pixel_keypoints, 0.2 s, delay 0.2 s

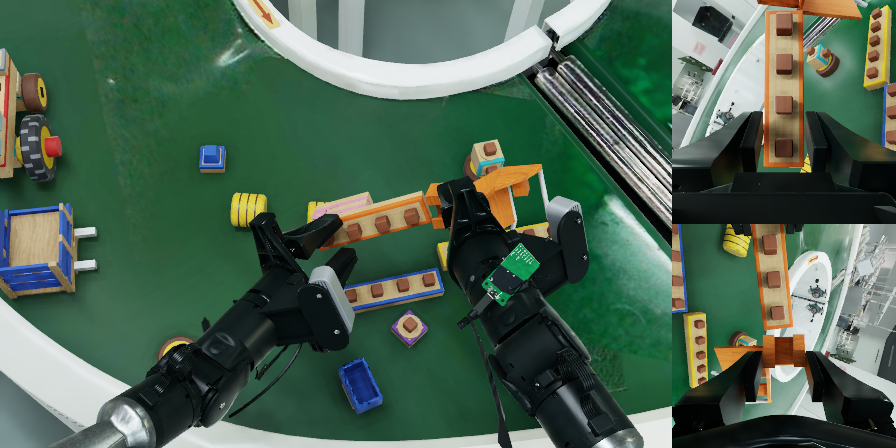R 119 -13 900, -19 -52 83, -28 -78 -56, 40. L 5 15 944, 58 -58 58, 37 82 45, 30. Camera 1019, 0 -43 -90

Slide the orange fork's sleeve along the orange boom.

R656583503620495492616472517 L435627500508532493501509507
